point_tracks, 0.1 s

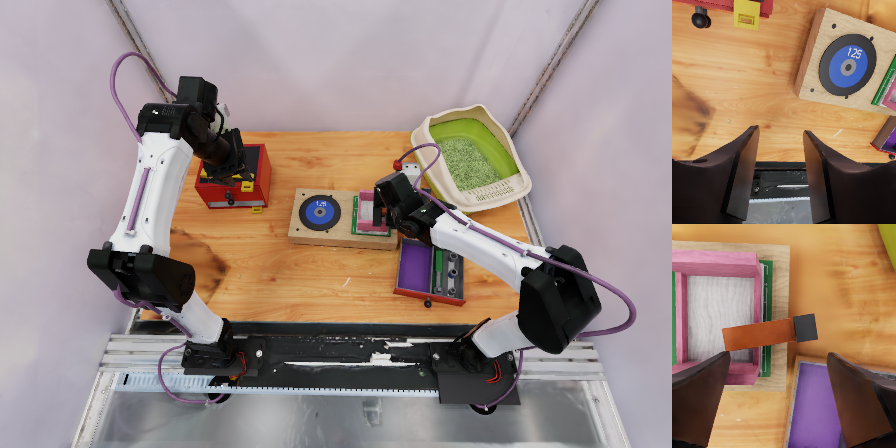R 165 -24 853, 8 -27 96, 100 2 -7, 82. L -224 -107 741, 13 8 99, 96 -25 -10, 39. Camera 854, -2 -50 -86
0: (402.9, 227.9, 0.738)
1: (378.1, 214.7, 0.856)
2: (416.6, 215.6, 0.849)
10: (213.8, 164.3, 0.622)
11: (251.8, 174.6, 0.738)
12: (228.2, 181.4, 0.744)

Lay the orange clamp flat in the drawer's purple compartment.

0: (403.9, 230.4, 0.736)
1: (383.2, 211.6, 0.849)
2: (414.9, 213.4, 0.843)
10: (213.7, 164.3, 0.622)
11: (252.0, 174.5, 0.738)
12: (228.0, 181.5, 0.744)
